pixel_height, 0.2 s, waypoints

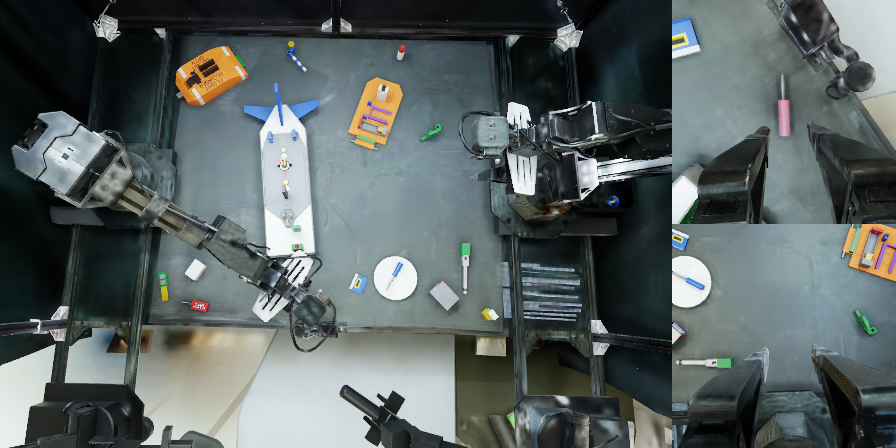R 255 717 237, -47 88 1, 2 1 100, 33. L -79 912 7, 30 92 -24, -61 0 -79, 29. Camera 963, 0 98 18, 100 0 0

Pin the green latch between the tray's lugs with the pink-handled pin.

R476167246500500500501 L302297035500500500501
